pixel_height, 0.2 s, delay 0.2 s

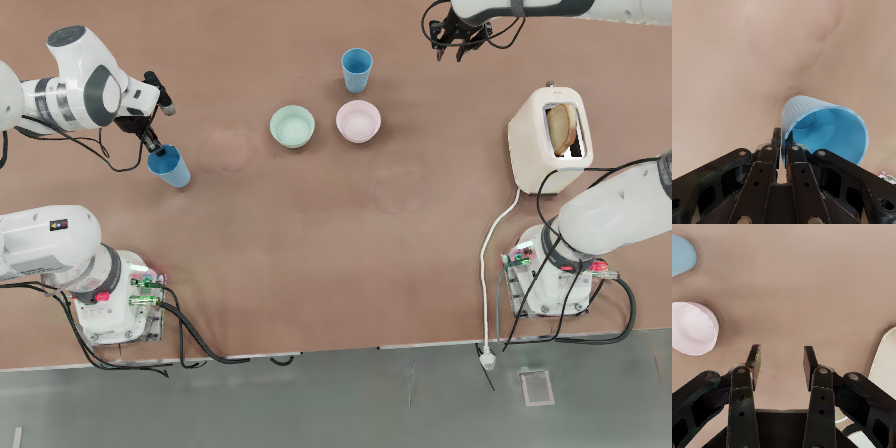R 257 857 674, -6 100 -7, 100 6 3, 39. L -449 969 490, 9 99 -14, 56 -17 -81, 3. Camera 1079, -1 96 29, 100 1 0

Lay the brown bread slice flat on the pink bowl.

R484064258494498501501 L154145141501500500497
